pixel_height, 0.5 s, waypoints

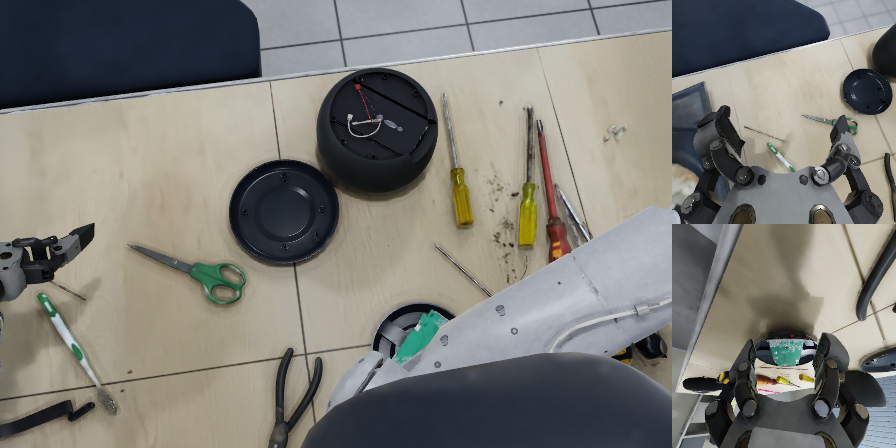R 70 820 52, 9 99 12, -80 0 60, 82. L -335 691 235, 11 61 78, 99 -2 -12, 121. Camera 856, 0 95 32, 100 0 0

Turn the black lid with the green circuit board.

R393398023500500500499
